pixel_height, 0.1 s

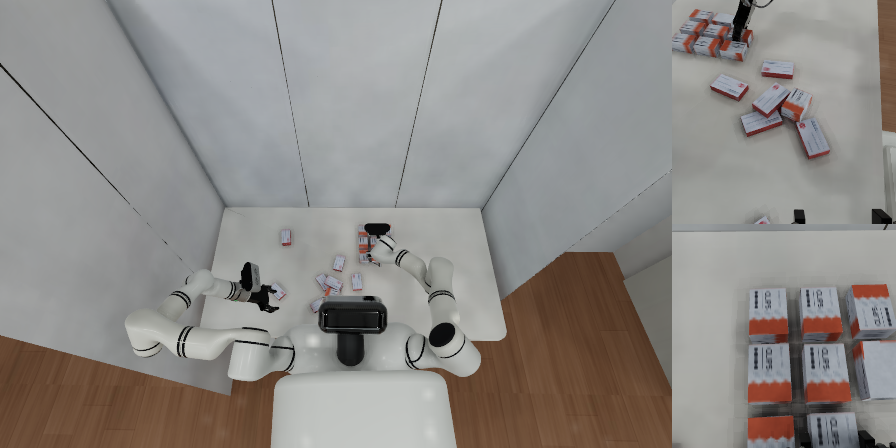R 139 1368 630, 0 94 34, 100 0 0, 42. L -255 1237 398, 53 84 11, 21 0 -98, 59. Camera 1396, -2 87 50, 100 2 0

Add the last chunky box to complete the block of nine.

R376254040500500500502 L273300159500500500501
